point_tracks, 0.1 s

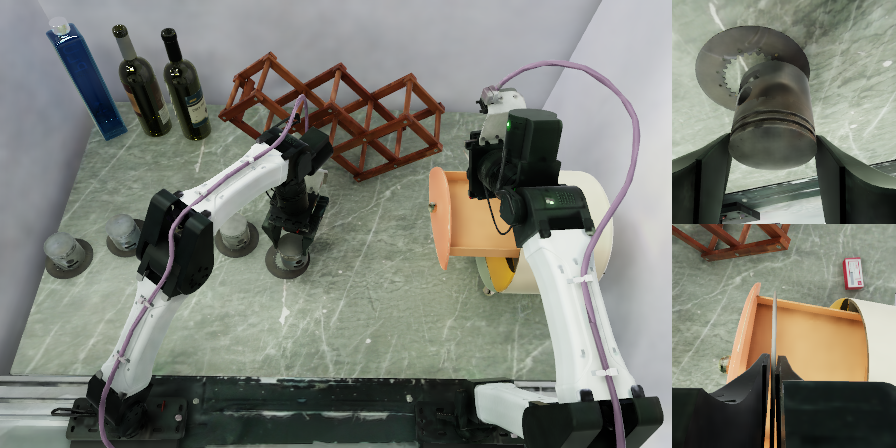R 231 -88 809, -9 -42 90, 99 -14 3, 2. L -90 40 993, 4 56 83, 95 23 -20, 57. Camera 944, 4 -52 -85
0: (503.3, 198.2, 0.701)
1: (467.8, 172.0, 0.809)
2: (480.8, 170.2, 0.809)
10: (285.1, 209.4, 0.893)
11: (310.1, 248.2, 0.985)
12: (274.7, 239.1, 1.000)

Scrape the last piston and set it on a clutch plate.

0: (513.4, 196.8, 0.703)
1: (482.0, 175.2, 0.815)
2: (493.7, 175.7, 0.815)
10: (283.4, 210.7, 0.896)
11: (293.9, 245.4, 0.995)
12: (277.4, 240.2, 1.000)
